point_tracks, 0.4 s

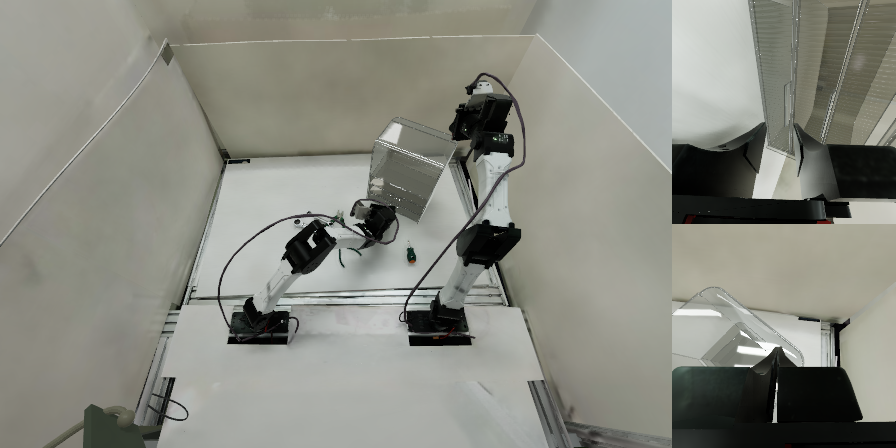R 380 -320 852, -12 -63 77, 99 -13 5, 0. L 221 -51 1075, 26 -54 80, 20 -78 -59, 35. Camera 954, -2 -52 -85
0: (471.4, 140.1, 0.759)
1: (449.3, 126.6, 0.851)
2: (455.2, 126.0, 0.852)
10: (386.4, 227.6, 0.979)
11: (391.8, 206.0, 1.058)
12: (387.5, 216.9, 1.091)

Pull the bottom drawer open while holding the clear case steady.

0: (467.6, 152.8, 0.788)
1: (447.1, 137.8, 0.879)
2: (452.8, 137.3, 0.880)
10: (388.8, 224.7, 1.003)
11: (394.5, 203.8, 1.081)
12: (390.2, 214.3, 1.114)
